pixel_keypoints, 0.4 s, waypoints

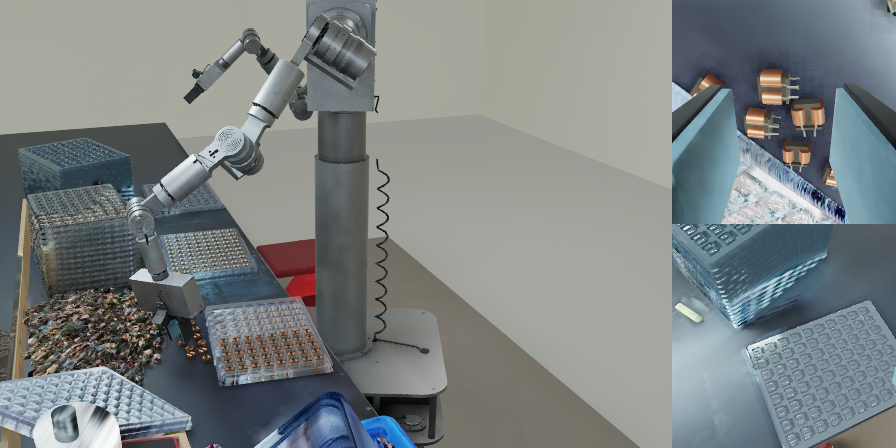R -479 -429 2580, -72 63 29, 6 -37 93, 82. L -345 243 1722, 20 87 45, -86 -7 51, 32. Base. Camera 885, 0 -94 -34

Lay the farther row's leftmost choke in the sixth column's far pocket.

R382272500 L336603506339670502355675504 B500500500
